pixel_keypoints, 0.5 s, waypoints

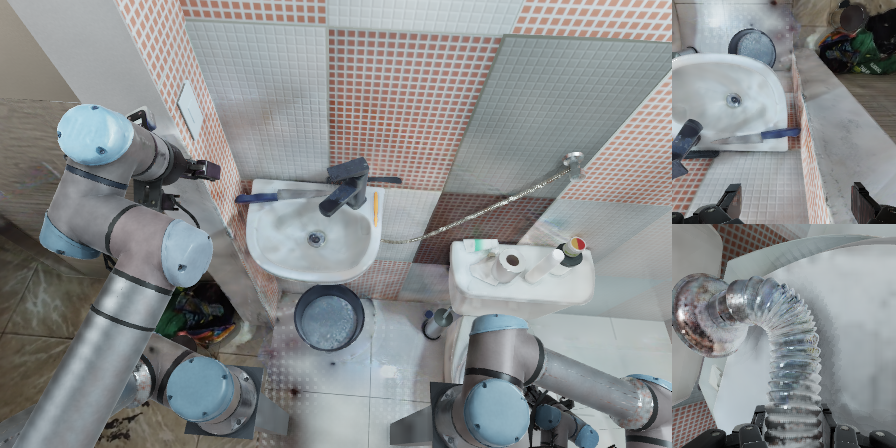R 722 631 1545, -22 -14 96, 25 95 20, 45. L -292 -99 799, 4 3 100, -100 -7 4, 88. Camera 1069, 0 -49 -87

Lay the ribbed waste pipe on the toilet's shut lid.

R706768504683738506684746501
